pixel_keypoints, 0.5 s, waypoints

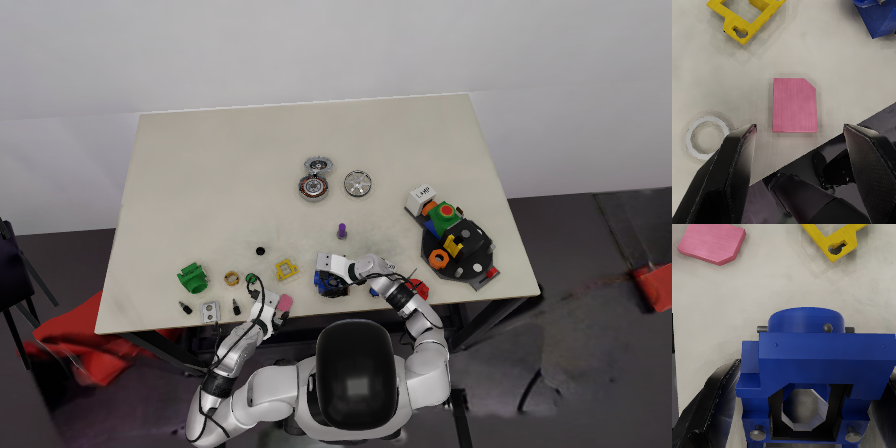R -28 156 1094, -71 28 65, 10 -87 49, 75. L -151 221 1029, 29 -20 93, 91 35 -21, 50. Camera 1049, 0 -50 -87

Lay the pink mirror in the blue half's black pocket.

R522571500488611498492559502 L427650547459628543437613542
